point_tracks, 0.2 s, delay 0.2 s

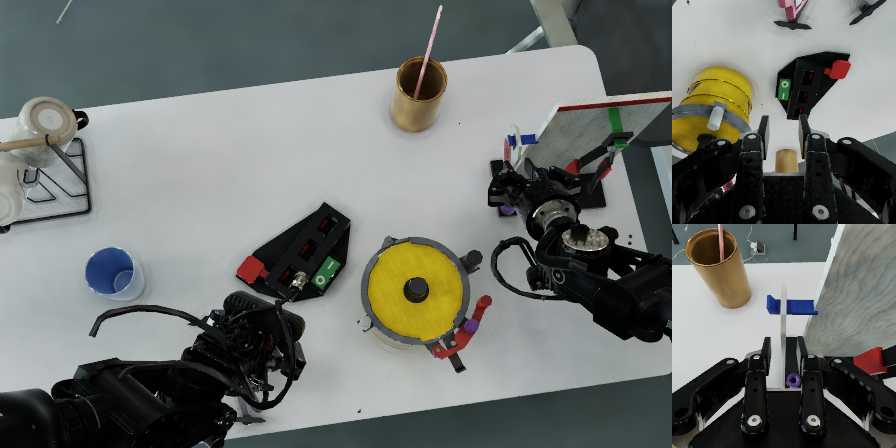R 276 -85 1115, -8 -49 87, 99 -11 3, 29. L -84 140 983, 21 -11 97, -87 -47 13, 29. Camera 1219, 0 -27 -96
0: (543.8, 205.2, 1.011)
1: (502.1, 169.9, 1.115)
2: (534.0, 166.4, 1.116)
10: (243.4, 354.2, 0.866)
11: (257.2, 319.7, 0.986)
12: (289.0, 337.6, 0.980)

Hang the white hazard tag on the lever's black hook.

0: (540.8, 198.7, 1.019)
1: (499.1, 164.4, 1.123)
2: (531.5, 161.0, 1.124)
10: (243.4, 354.3, 0.866)
11: (256.8, 319.6, 0.986)
12: (289.4, 338.0, 0.980)
